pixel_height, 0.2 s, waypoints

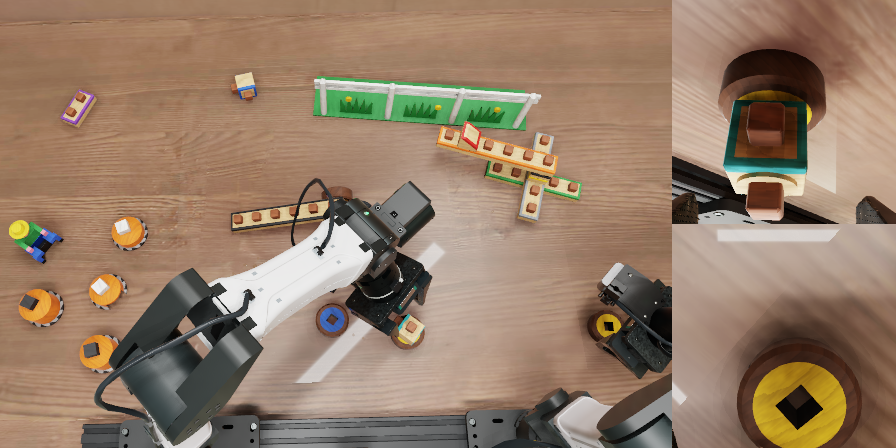R 421 850 137, -19 97 17, 70 1 72, 78. L 99 825 150, 40 86 -31, 61 0 79, 57. Camera 903, 0 94 33, 100 0 0

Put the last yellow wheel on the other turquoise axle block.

R612329036498506502499 L405315078500500500501
